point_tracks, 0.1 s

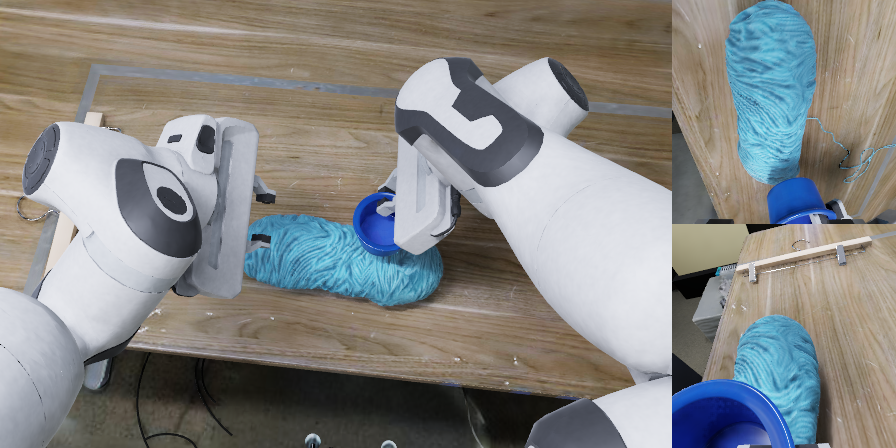R 66 -32 937, -63 40 66, 8 -81 57, 10. L -87 -7 855, 63 18 76, 9 -98 16, 40. Camera 1040, 0 -37 -93
0: (454.3, 156.2, 0.857)
1: (385.9, 208.3, 0.928)
2: (386.9, 190.3, 0.945)
10: (183.6, 197.1, 0.764)
11: (265.9, 193.8, 0.860)
12: (260.3, 243.3, 0.850)

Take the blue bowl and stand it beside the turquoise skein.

0: (416.6, 146.8, 0.860)
1: (351.4, 195.6, 0.934)
2: (352.6, 183.6, 0.946)
10: (183.5, 197.2, 0.764)
11: (265.9, 193.3, 0.860)
12: (260.3, 243.8, 0.850)
